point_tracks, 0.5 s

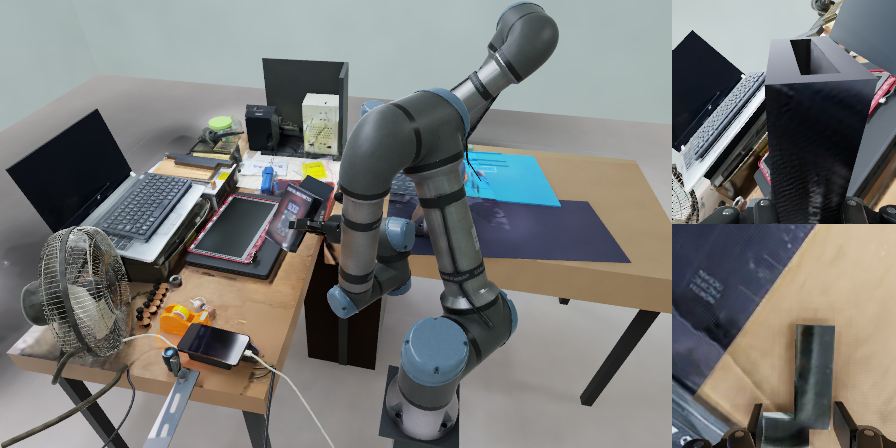R 115 -106 1505, 1 77 64, -89 30 -34, 54. L -104 6 1164, -83 -6 55, 53 20 83, 34. Camera 899, 0 -77 -64
0: (370.7, 163.5, 1.428)
1: (378.4, 190.4, 1.518)
2: (359.9, 196.2, 1.493)
10: (334.6, 229.1, 1.099)
11: (303.1, 228.2, 1.187)
12: (290.9, 224.3, 1.142)

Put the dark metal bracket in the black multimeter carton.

0: (360.9, 143.7, 1.304)
1: (371.5, 170.3, 1.401)
2: (352.2, 173.9, 1.397)
10: (334.4, 229.0, 1.099)
11: (300.7, 227.3, 1.179)
12: (292.8, 224.5, 1.150)
